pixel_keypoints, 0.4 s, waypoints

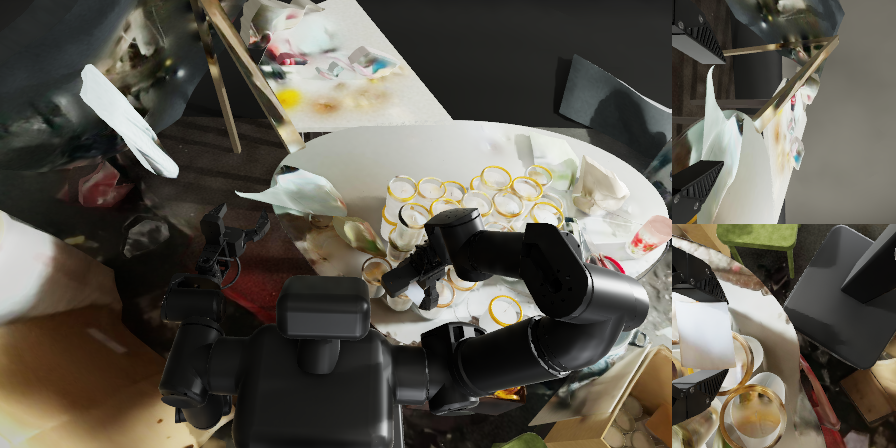R 200 178 1051, -1 54 84, -52 -72 46, 77. L -252 -52 1145, 17 -66 73, 98 15 -9, 108. Camera 1103, 1 -53 -85

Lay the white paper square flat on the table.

R586585458590634467564596459
